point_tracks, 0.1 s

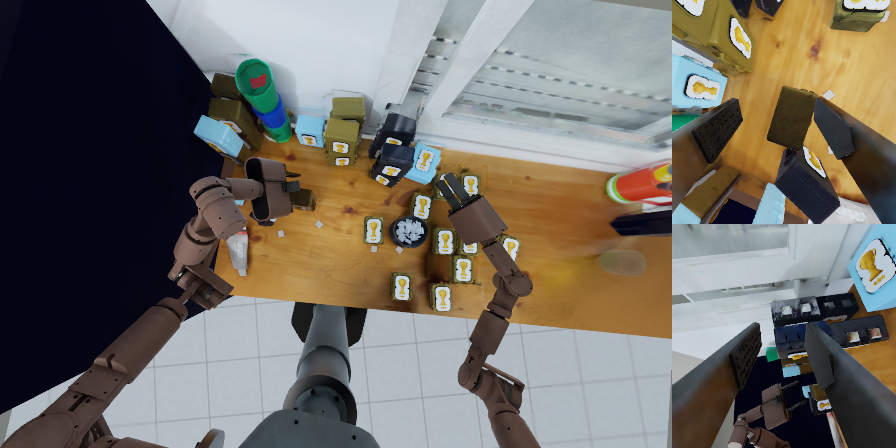R 306 -118 726, -50 -85 19, -3 24 97, 42. L -115 -104 780, 39 -12 91, 16 98 7, 73. Camera 946, -1 -7 -100
0: (471.4, 218.0, 0.703)
1: (450.9, 177.2, 0.696)
2: (441.1, 186.0, 0.756)
10: (273.3, 189.3, 0.671)
11: (300.2, 204.5, 0.783)
12: (294.8, 173.8, 0.777)

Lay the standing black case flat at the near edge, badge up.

0: (471.4, 218.1, 0.703)
1: (450.9, 177.3, 0.696)
2: (441.0, 186.1, 0.756)
10: (265.1, 192.1, 0.667)
11: (292.0, 208.2, 0.781)
12: (281.2, 179.5, 0.783)
